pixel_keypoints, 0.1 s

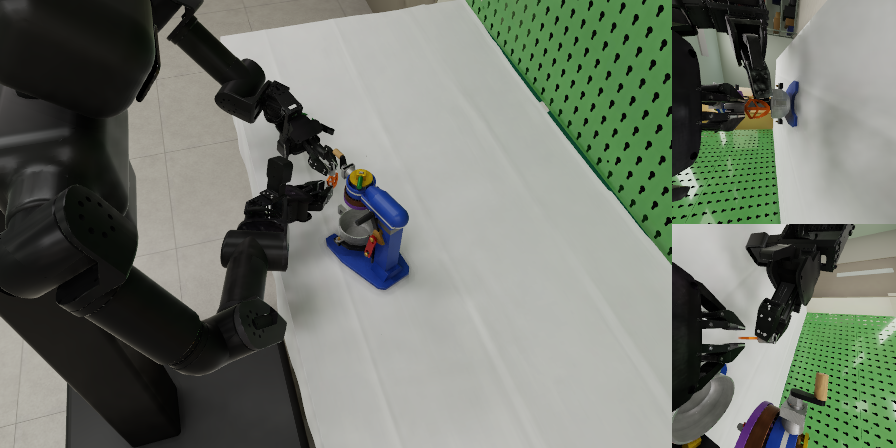R -28 -82 1274, 67 -36 65, 74 43 -51, 19. L -16 -133 1259, 60 76 -25, 78 -49 40, 17. Camera 1050, 0 -61 -79

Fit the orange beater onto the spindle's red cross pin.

R456472505484440506498452503 L463360500497412498489418502
